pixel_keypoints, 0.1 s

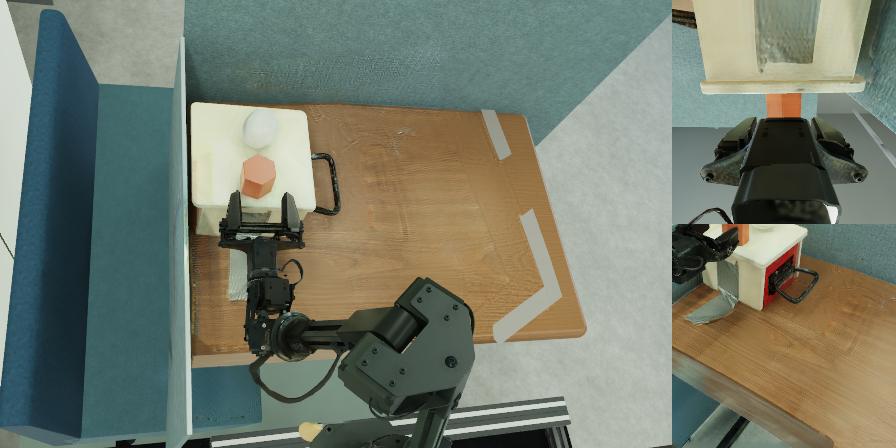R -90 -24 729, -8 -93 36, -96 -2 -28, 56. Camera 788, 25 -42 -87

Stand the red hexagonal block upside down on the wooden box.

R428618495452473494394471496
